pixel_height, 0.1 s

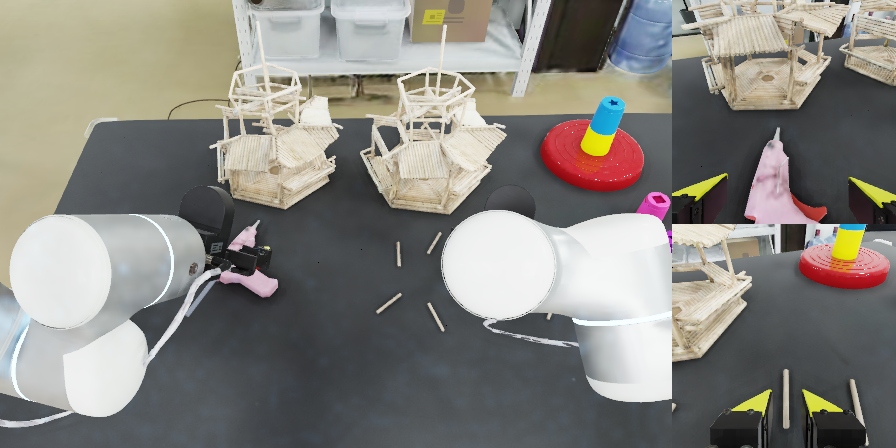R 235 662 546, 27 71 65, 93 0 -38, 20. L -161 640 529, 25 71 66, 94 -1 -35, 85. Camera 690, -1 74 67, 100 2 0

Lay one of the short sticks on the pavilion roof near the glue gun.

R497249020500500500495 L237248049
